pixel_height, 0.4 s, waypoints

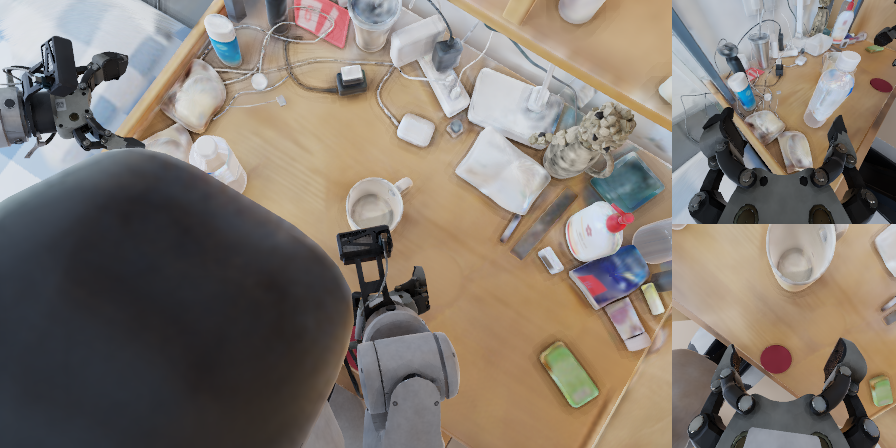R 60 946 72, -8 89 45, 98 -1 19, 120. L -281 889 330, 94 27 22, 24 -3 -97, 117. Camera 1056, 0 99 17, 100 0 0

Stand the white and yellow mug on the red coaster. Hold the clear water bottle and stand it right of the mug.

R375211114511534502501 L168162142507522480499
